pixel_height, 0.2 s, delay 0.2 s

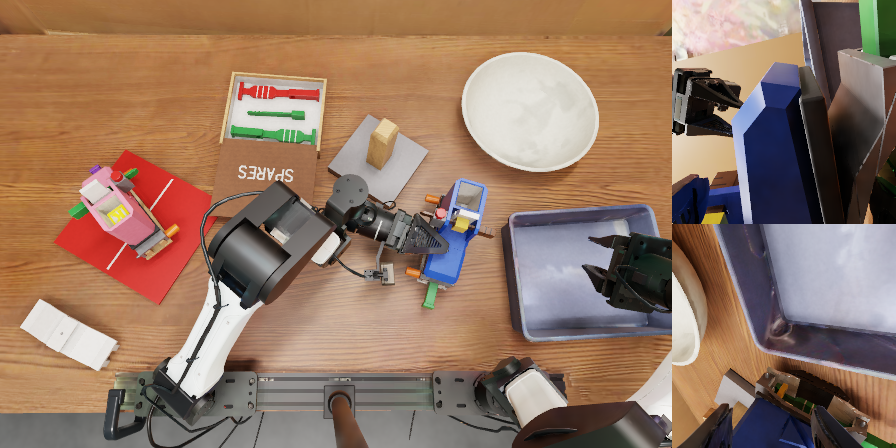R 399 629 151, -16 85 50, -20 47 -86, 39. L 186 722 185, 93 0 -37, 8 98 20, 72. Camera 816, 1 95 30, 100 -1 0

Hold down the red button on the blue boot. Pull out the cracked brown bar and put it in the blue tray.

R571245192486501514499 L430252082495501504506
